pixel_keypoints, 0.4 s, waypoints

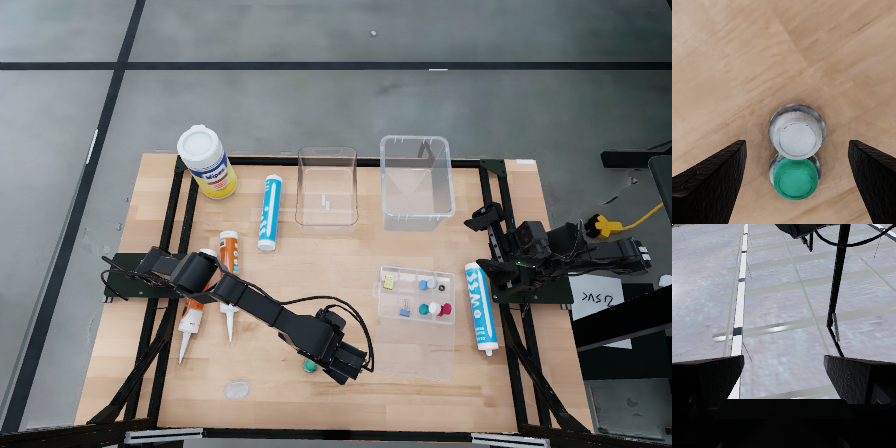R 269 35 763, -85 -17 -50, 12 86 -49, 80. L -43 312 955, 0 40 92, 81 54 -24, 55. Camera 1040, 0 -40 -92

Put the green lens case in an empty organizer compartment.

R676539500 L480686525496709521470678523
